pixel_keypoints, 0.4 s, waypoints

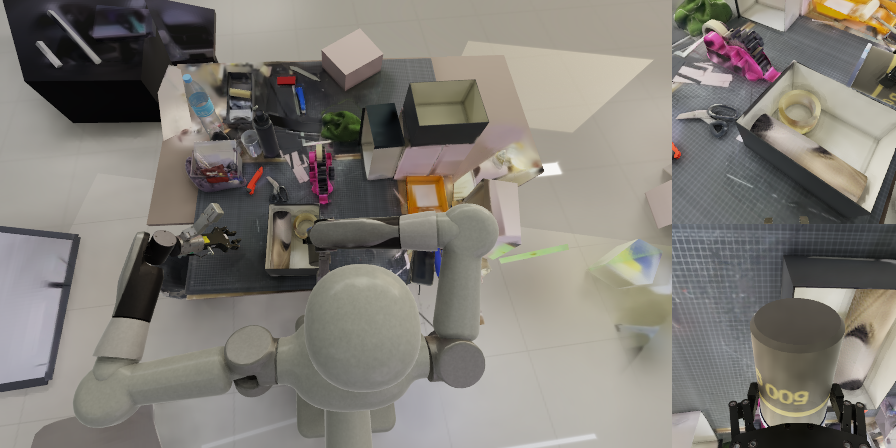R -58 60 1046, -13 12 98, -99 2 -13, 69. L -345 46 1036, 51 -8 86, 61 74 -29, 25. Camera 1199, 1 -37 -93

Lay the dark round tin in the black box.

R465519503470522500456523504 L368527500404530499395511501
